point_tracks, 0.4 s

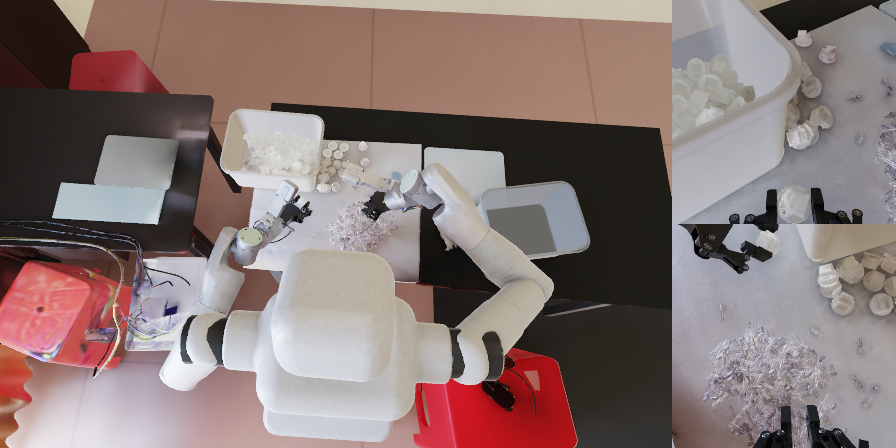R 86 -45 1162, -42 12 90, 37 -88 29, 13. L -103 -62 1237, 46 -47 75, 82 54 -16, 28. Camera 1219, 2 -30 -95
0: (390.8, 200.0, 1.054)
1: (365.3, 212.7, 1.157)
2: (369.4, 202.4, 1.166)
10: (277.9, 222.0, 1.146)
11: (307.5, 207.2, 1.233)
12: (294.4, 198.5, 1.241)

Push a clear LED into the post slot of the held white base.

0: (368.0, 205.9, 1.059)
1: (348.4, 219.8, 1.166)
2: (352.4, 209.6, 1.175)
10: (263.3, 221.6, 1.136)
11: (295.1, 207.7, 1.220)
12: (287.2, 200.8, 1.225)
